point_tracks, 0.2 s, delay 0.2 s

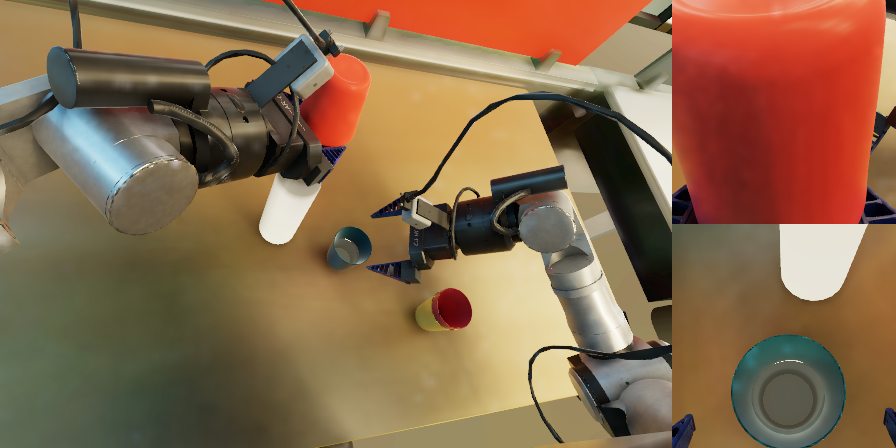R 69 31 694, -86 13 49, 12 -89 44, 103. L -15 -127 497, 57 -28 77, 59 80 -14, 72. Camera 716, 32 -39 -86
0: (438.3, 233.0, 0.636)
1: (371.1, 272.0, 0.667)
2: (375.9, 211.5, 0.721)
10: (258.3, 137.0, 0.404)
11: (345.0, 154.6, 0.490)
12: (304.4, 101.7, 0.504)

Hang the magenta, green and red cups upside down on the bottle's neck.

0: (438.3, 233.1, 0.636)
1: (371.0, 272.3, 0.667)
2: (375.8, 211.5, 0.721)
10: (251.8, 160.8, 0.446)
11: (324.7, 162.1, 0.534)
12: (303.5, 134.3, 0.542)
